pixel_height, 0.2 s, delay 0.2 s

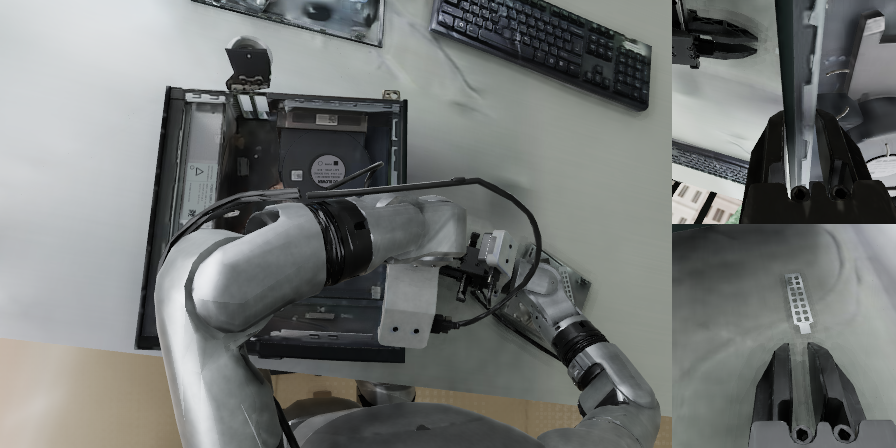R 340 675 119, -87 39 30, 34 3 94, 12. L 246 546 108, 26 95 15, -96 26 4, 19. Camera 700, 29 93 21, 95 -30 0

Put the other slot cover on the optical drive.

R413248024500498499526 L397241154500500500481
